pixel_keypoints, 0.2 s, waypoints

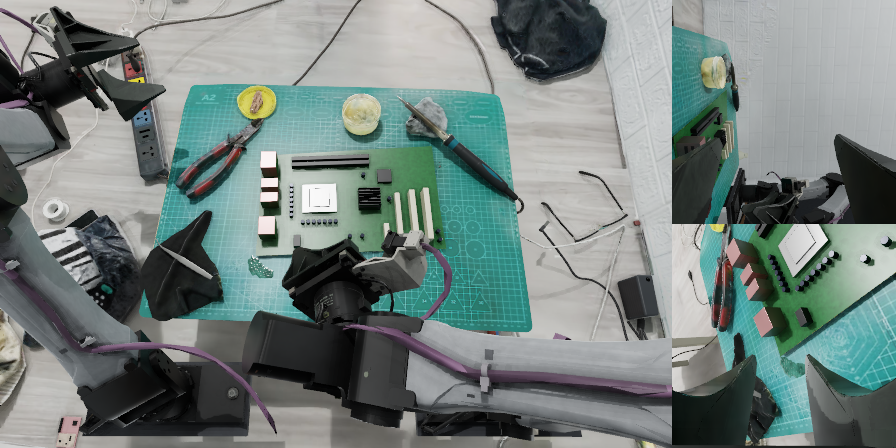R -34 49 543, -10 -62 78, 60 59 54, 36. L -283 -230 587, 85 -49 19, -1 -38 -92, 86. Camera 622, 0 -37 -93

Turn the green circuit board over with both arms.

done
